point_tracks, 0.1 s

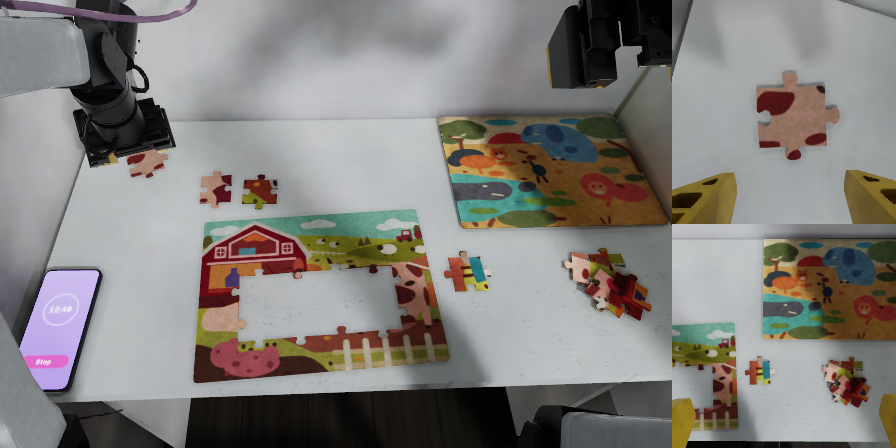R 242 -127 394, -5 8 100, 100 -5 5, 94. L -288 -105 680, -19 24 95, 92 -29 25, 56. Camera 571, 2 -56 -83
0: (762.4, -11.7, 0.274)
1: (559.6, 73.9, 0.391)
2: (692.4, 69.6, 0.397)
10: (114.2, 111.5, 0.566)
11: (162.6, 144.3, 0.690)
12: (108.5, 157.4, 0.671)

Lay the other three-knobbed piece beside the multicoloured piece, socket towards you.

0: (762.5, -11.8, 0.274)
1: (559.6, 73.9, 0.391)
2: (692.4, 69.5, 0.397)
10: (115.5, 110.4, 0.575)
11: (162.5, 137.7, 0.700)
12: (109.6, 152.3, 0.682)
